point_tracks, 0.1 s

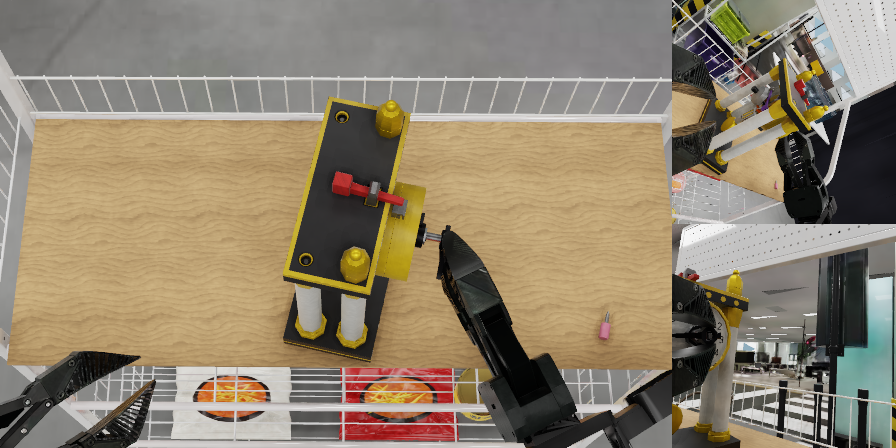R 98 21 915, -43 -88 19, 0 22 98, 15. L -162 122 850, 76 -51 40, 50 86 14, 21. Camera 1025, 0 -35 -94
0: (516.1, 375.9, 0.891)
1: (453.0, 244.9, 0.898)
2: (448.6, 252.9, 0.932)
10: (-1.0, 467.8, 0.802)
11: (146.2, 398.9, 0.853)
12: (119.6, 356.3, 0.847)

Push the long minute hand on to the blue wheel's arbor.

0: (507.8, 375.1, 0.892)
1: (444.1, 245.1, 0.902)
2: (440.9, 251.6, 0.930)
10: (-1.3, 468.0, 0.802)
11: (146.0, 399.2, 0.853)
12: (119.3, 356.4, 0.847)
